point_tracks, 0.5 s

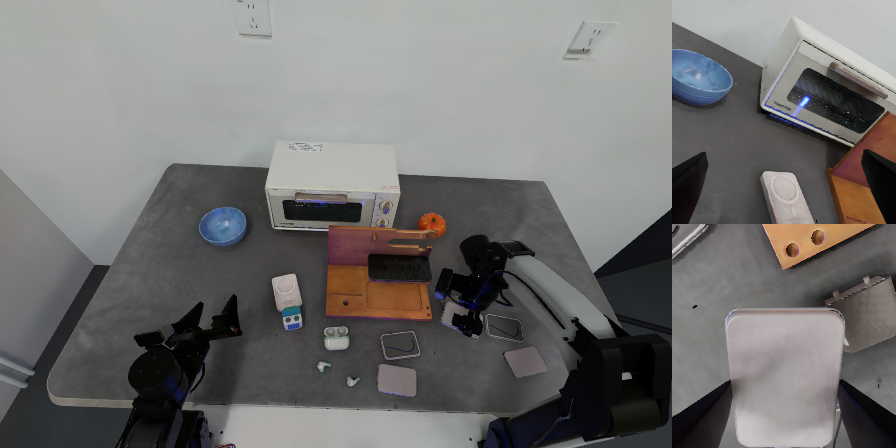R 303 220 777, -1 66 75, 46 -67 59, 59. L -243 162 669, 16 -64 75, 88 -25 -40, 88. Camera 812, 3 -64 -77
0: (482.1, 291.9, 0.686)
1: (460.8, 331.9, 0.754)
2: (468.4, 303.8, 0.800)
10: (186.7, 360.4, 0.579)
11: (236.2, 299.7, 0.647)
12: (197.1, 307.9, 0.690)

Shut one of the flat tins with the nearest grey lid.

0: (477.9, 315.2, 0.694)
1: (459.9, 344.1, 0.775)
2: (460.9, 329.1, 0.798)
10: (186.7, 360.3, 0.579)
11: (236.3, 299.7, 0.647)
12: (197.0, 307.9, 0.690)
